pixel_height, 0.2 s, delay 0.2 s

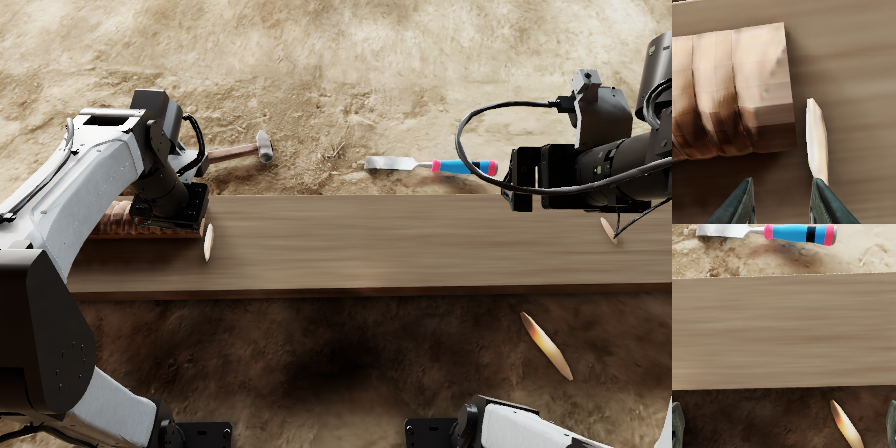R 273 395 274, -1 89 46, 100 1 1, 98. L -225 592 322, 0 100 9, 100 1 -10, 29. Camera 1015, 3 88 48, 100 -4 0

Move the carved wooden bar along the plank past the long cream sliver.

R548187620500500500500 L134204442507588514501
